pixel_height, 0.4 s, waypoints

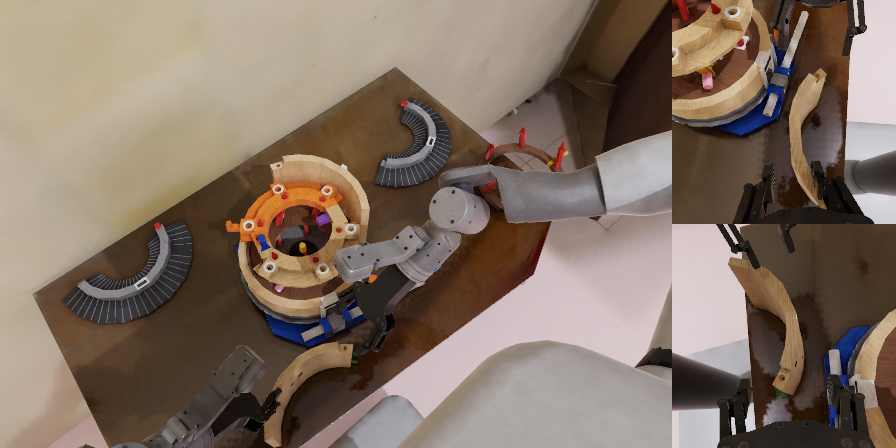R 23 746 223, -59 67 -45, -48 15 87, 72. L -107 742 135, 46 71 54, 75 2 -67, 36. Camera 901, 0 88 48, 100 0 0

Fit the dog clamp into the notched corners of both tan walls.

R413282154491565510501 L275381147498503499498
